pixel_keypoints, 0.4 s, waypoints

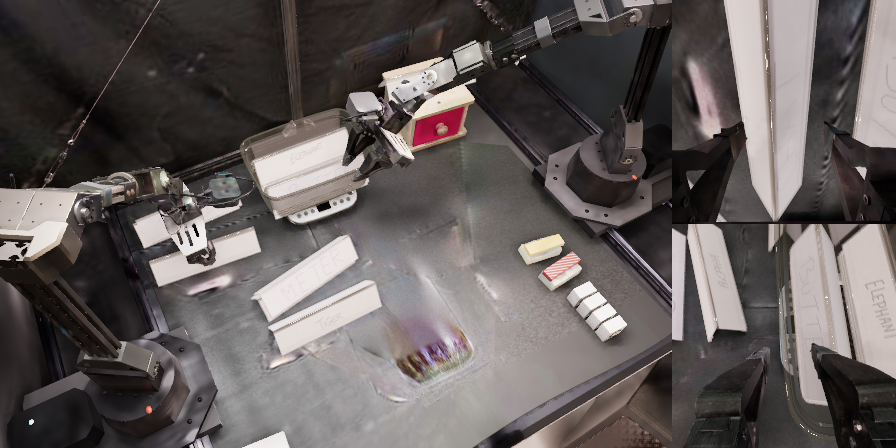R 30 -102 1050, -64 65 41, -41 -75 52, 34. L -251 41 1065, 17 50 85, -38 -76 52, 64. Camera 928, 0 -57 -82

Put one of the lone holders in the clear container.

R561352502523435502511408499 L344493508364514508376569504
